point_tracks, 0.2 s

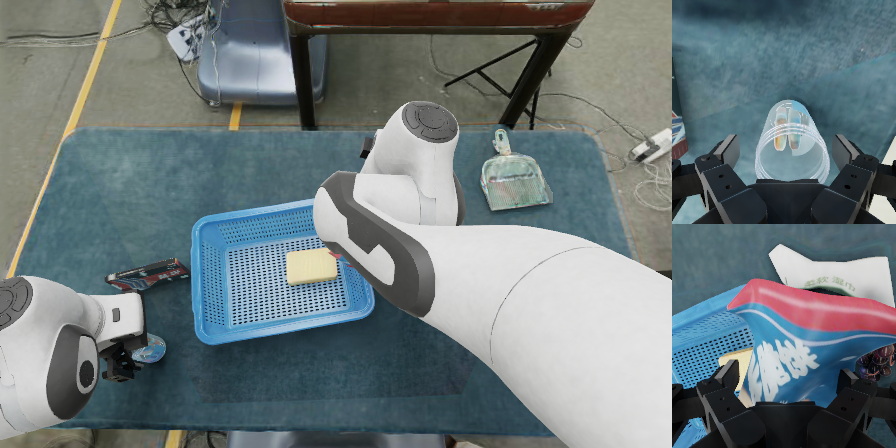R 48 -7 760, -19 35 92, 96 24 11, 80. L -382 226 750, 1 41 91, 27 88 -40, 80. Camera 853, -1 -41 -91
0: (378.7, 194.3, 0.650)
1: (335.8, 213.8, 0.755)
2: (385.3, 226.4, 0.765)
10: (100.5, 332.8, 0.641)
11: (136.9, 369.9, 0.730)
12: (133.5, 317.3, 0.770)

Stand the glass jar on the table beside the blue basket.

0: (354.3, 203.2, 0.639)
1: (313.9, 222.8, 0.743)
2: (364.7, 232.6, 0.756)
10: (100.7, 331.4, 0.644)
11: (137.4, 368.5, 0.733)
12: (134.2, 316.1, 0.773)
